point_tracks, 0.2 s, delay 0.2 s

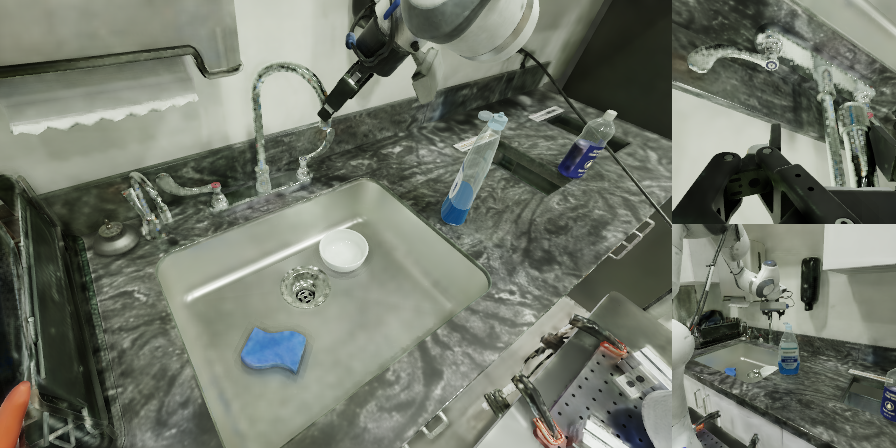R -9 -211 592, -58 42 70, -37 63 -68, 66. Camera 492, 8 -71 -70
0: (374.5, 56.8, 0.508)
1: (339.5, 99.6, 0.621)
2: (321.6, 117.9, 0.563)

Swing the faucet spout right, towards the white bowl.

0: (374.0, 55.2, 0.518)
1: (338.9, 97.6, 0.630)
2: (322.1, 115.6, 0.572)
